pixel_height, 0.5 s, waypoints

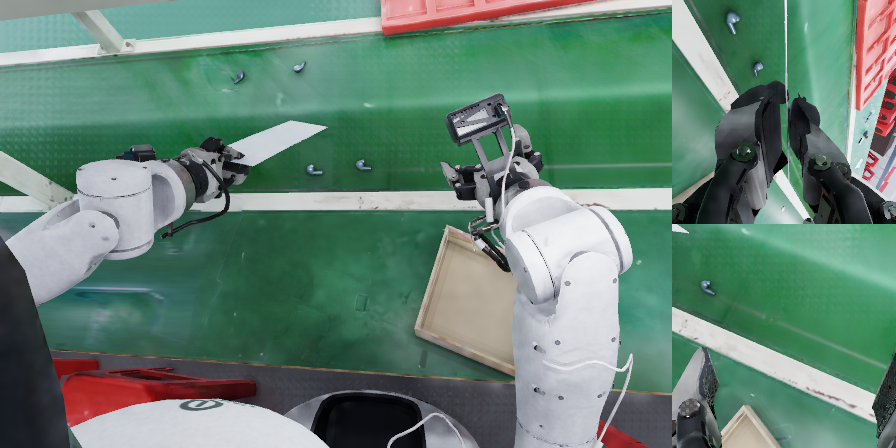R 70 636 350, -24 52 82, 95 -4 31, 100. L -298 625 378, 22 73 65, 23 -69 69, 1. Camera 856, -20 91 37, 98 21 0

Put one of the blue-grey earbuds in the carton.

R401155126461486485470 L237074232506489499499
